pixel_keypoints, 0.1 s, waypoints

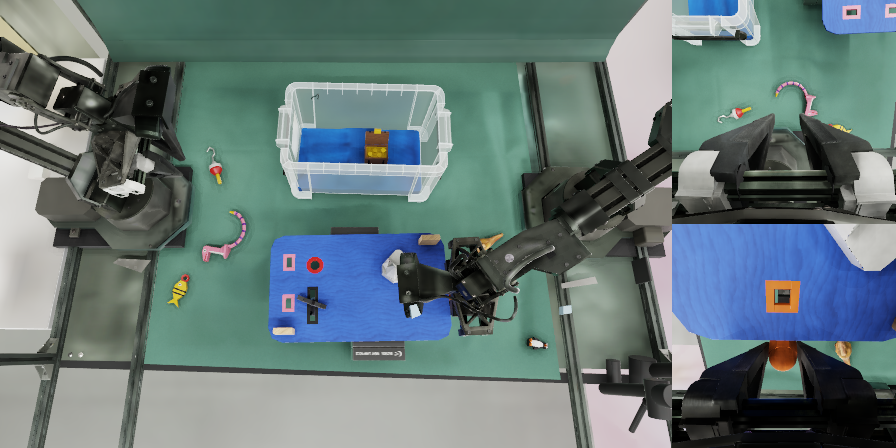R 215 120 733, 4 29 96, -4 -96 29, 26. L -236 -91 620, 43 28 86, -1 95 -31, 23. Camera 873, -1 -30 -95

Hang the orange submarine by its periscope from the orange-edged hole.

R640585496621610502620593491 L270350502341428501345390501
